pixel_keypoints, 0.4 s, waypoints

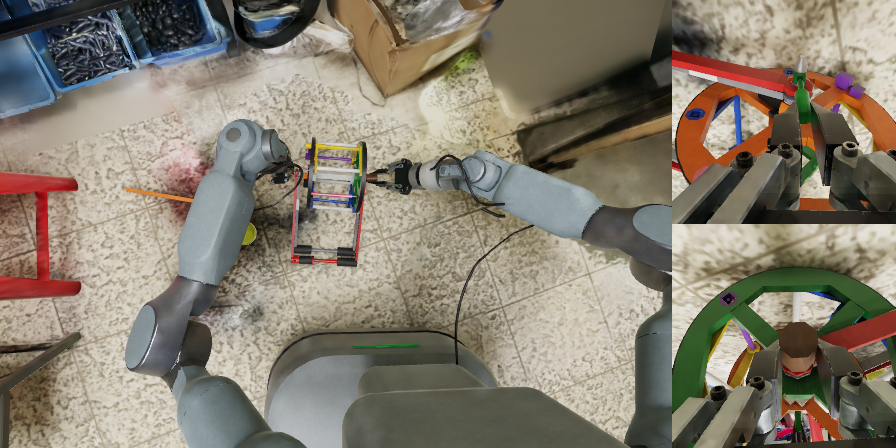R 100 -125 1026, -76 -4 65, -6 100 -2, 22. L -113 -139 964, 17 0 99, -2 -100 0, 9. Camera 1105, 9 -5 -100

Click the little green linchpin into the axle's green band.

R575429500536427500535437500 L441408504456414503457426503
